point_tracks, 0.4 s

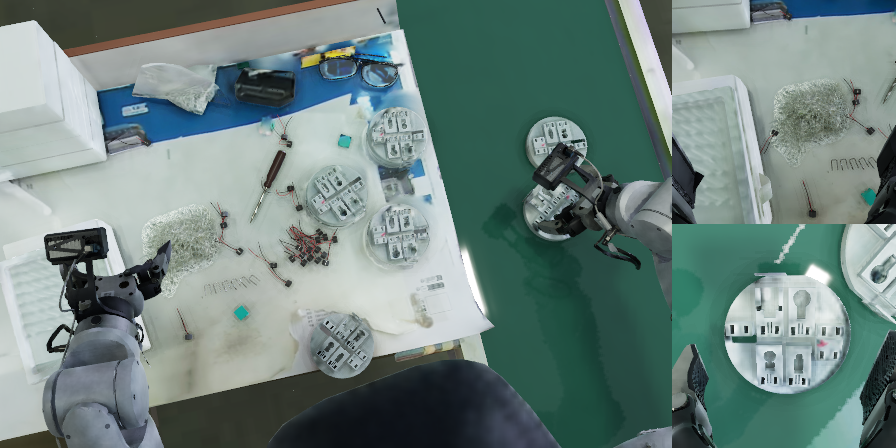R 375 -36 1138, -33 -9 94, 66 -73 16, 107. L -299 37 951, -14 -65 75, 99 -15 4, 121. Camera 1148, 0 -22 -98
0: (612.0, 207.2, 1.025)
1: (537.6, 230.3, 1.128)
2: (584.0, 174.7, 1.148)
10: (111.7, 315.1, 0.862)
11: (171.5, 242.6, 0.954)
12: (70.5, 258.3, 0.948)

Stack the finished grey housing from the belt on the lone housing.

0: (611.9, 208.1, 1.032)
1: (538.5, 232.1, 1.135)
2: (584.0, 176.8, 1.156)
